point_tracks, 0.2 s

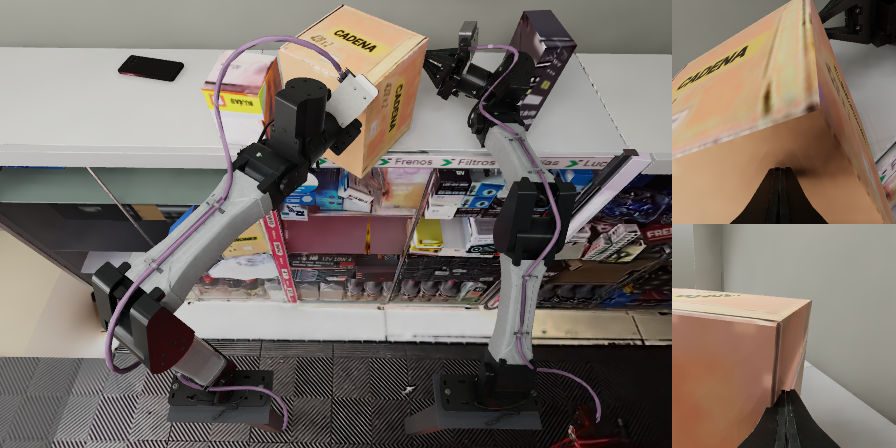R 179 -348 762, -89 -45 5, 43 -80 41, 0. L 20 -218 662, 43 -62 65, 73 66 15, 0. Camera 643, 0 -54 -84
0: (474.4, 81.7, 0.756)
1: (420.3, 59.7, 0.758)
2: (423.5, 53.8, 0.766)
10: (316.6, 134.0, 0.583)
11: (351.3, 107.2, 0.663)
12: (343.3, 99.3, 0.660)

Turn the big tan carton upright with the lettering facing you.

0: (470.0, 80.0, 0.739)
1: (413.2, 62.2, 0.737)
2: (415.8, 55.2, 0.745)
10: (321.5, 132.8, 0.596)
11: (355.7, 106.7, 0.675)
12: (347.8, 99.0, 0.673)
